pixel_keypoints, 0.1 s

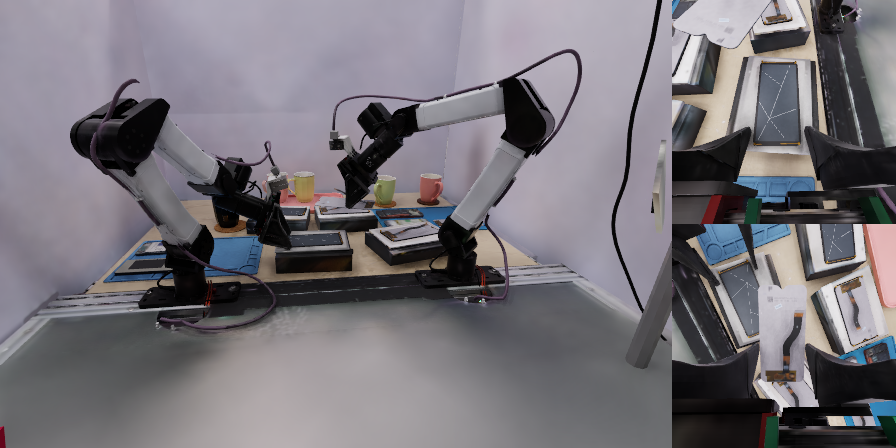R 40 -71 904, -66 60 45, 25 -39 88, 72. L -125 30 880, 89 36 27, 13 36 -93, 85. Camera 419, 0 -93 -36

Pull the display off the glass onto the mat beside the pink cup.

R559414525524457570541449540 L409487500453524496452501505
